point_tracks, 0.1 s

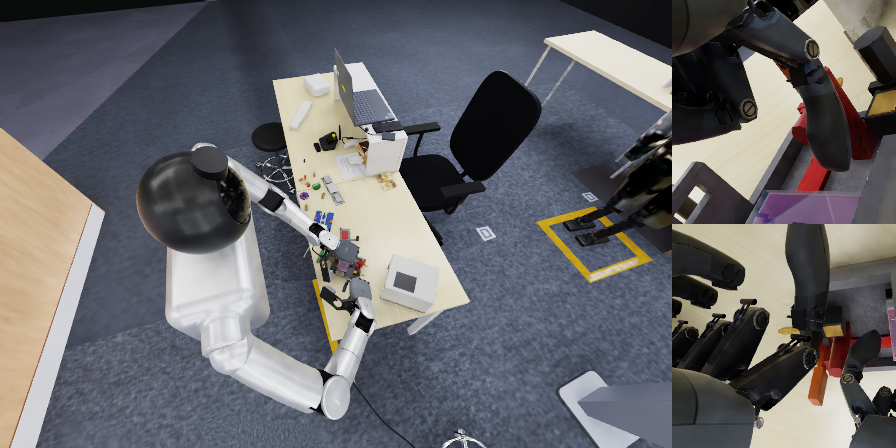R 30 285 1025, -34 51 79, 6 -83 56, 35, tips 22 90 50, 6 150 132, -22 87 78, -43 102 82, -63 120 75. L 34 177 1140, 5 44 90, -94 -28 18, 53, tips 20 -58 58, 16 -151 141, -18 -101 59, -38 -117 63, -56 -130 67. Camera 1081, 0 -56 -83
0: (355.9, 286.5, 0.930)
1: (343.3, 303.1, 1.010)
2: (343.9, 289.5, 1.040)
3: (0.022, 0.090, 0.050)
4: (0.006, 0.150, 0.132)
5: (-0.022, 0.087, 0.078)
6: (-0.043, 0.102, 0.082)
7: (-0.063, 0.120, 0.075)
10: (343.2, 255.3, 1.033)
11: (336.0, 261.8, 1.147)
12: (351.6, 266.9, 1.134)
13: (0.020, -0.058, 0.058)
14: (0.016, -0.151, 0.141)
15: (-0.018, -0.101, 0.059)
16: (-0.038, -0.117, 0.063)
17: (-0.056, -0.130, 0.067)

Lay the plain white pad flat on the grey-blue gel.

0: (355.9, 286.4, 0.930)
1: (343.3, 303.7, 1.008)
2: (343.9, 288.9, 1.042)
10: (342.9, 255.1, 1.034)
11: (334.8, 261.4, 1.149)
12: (352.2, 267.0, 1.134)
13: (0.020, -0.058, 0.059)
